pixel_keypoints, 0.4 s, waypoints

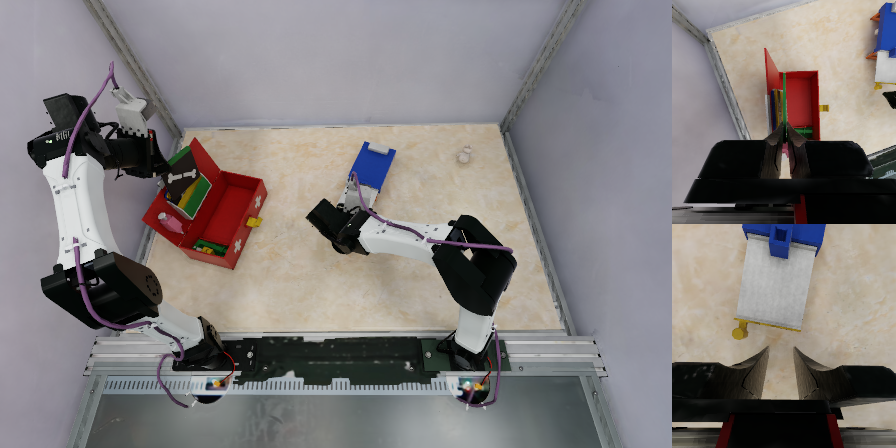R 47 16 906, 18 -29 94, 97 19 -12, 38. L -396 -135 764, 29 -26 92, 94 23 -24, 4. Camera 862, -3 -48 -88

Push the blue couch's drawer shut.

R516529521518507516525509521 L289421510337414509332412507
